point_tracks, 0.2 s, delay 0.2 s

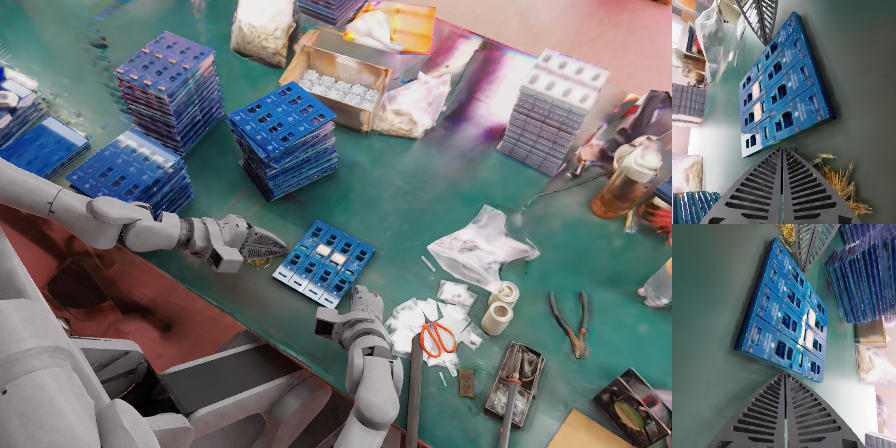R 46 145 1215, -4 -29 95, 17 -94 -28, 0. L -124 55 1281, 76 14 64, -47 80 38, 0. Camera 1089, 0 -58 -81
0: (361.2, 315.2, 1.100)
1: (356.0, 294.6, 1.217)
2: (357.7, 286.3, 1.212)
10: (236.9, 241.4, 1.205)
11: (280.3, 251.2, 1.285)
12: (284.0, 244.4, 1.278)

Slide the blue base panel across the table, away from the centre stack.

0: (356.5, 318.4, 1.097)
1: (351.8, 297.5, 1.215)
2: (353.5, 289.2, 1.209)
10: (239.4, 247.2, 1.195)
11: (283.1, 256.6, 1.276)
12: (286.8, 249.7, 1.268)
